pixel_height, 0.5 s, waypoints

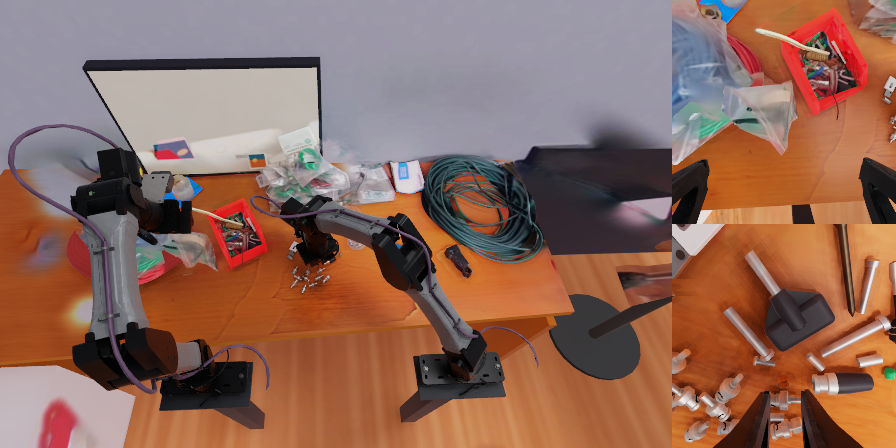R -39 947 502, 1 100 -1, 88 -1 47, 18. L -361 680 458, -2 90 44, 100 0 4, 90. Camera 977, 1 83 56, 100 -1 0

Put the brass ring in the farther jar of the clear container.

R318266011500500501499 L169222297
